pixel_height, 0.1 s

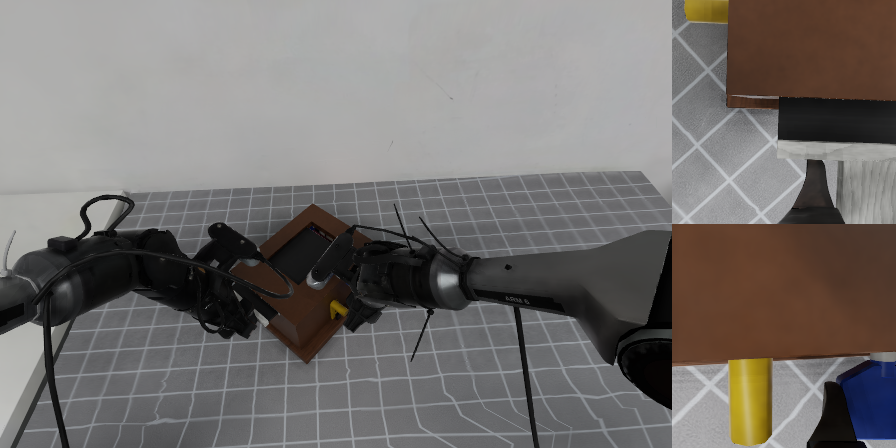R 43 543 323, 0 91 42, 62 -33 71, 39. L -163 499 267, 20 96 22, 76 -1 -65, 45. Camera 597, -2 75 66, 100 3 0

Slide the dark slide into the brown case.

R373293054500500500461 L243306099501501500501
